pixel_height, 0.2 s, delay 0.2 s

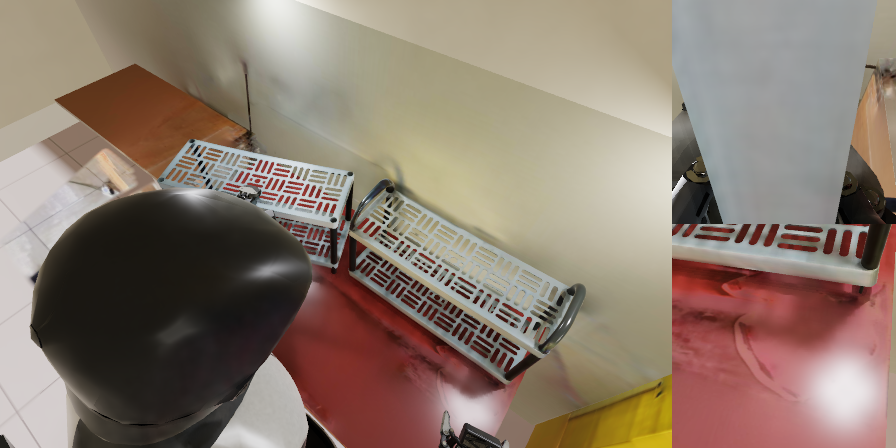R 304 901 126, 44 29 85, 89 0 -46, 120. L -250 821 739, 33 -3 94, 0 100 3, 16. Camera 1111, 0 80 60, 100 0 0

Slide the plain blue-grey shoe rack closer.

L248203292501488500484
